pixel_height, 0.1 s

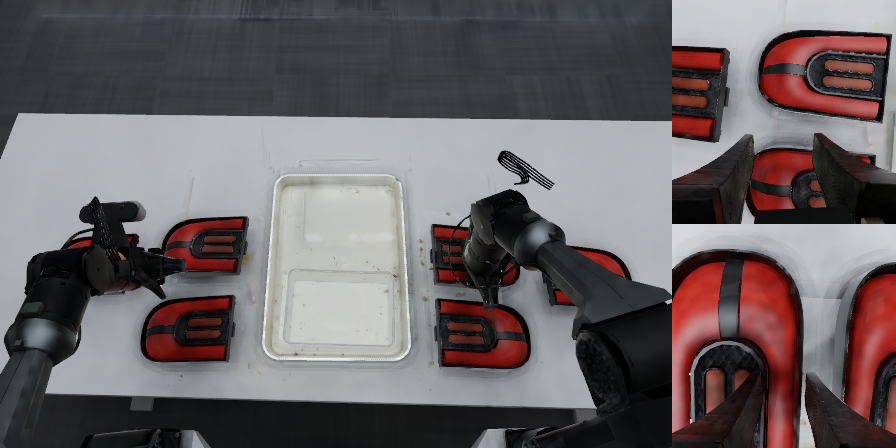R 233 790 282, 10 99 -2, 3 -2 -100, 32. L -309 706 266, -2 93 37, 100 0 6, 43. Camera 856, -1 90 43, 100 2 0

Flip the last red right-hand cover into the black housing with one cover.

R479269089501500500501 L147268150500500500501
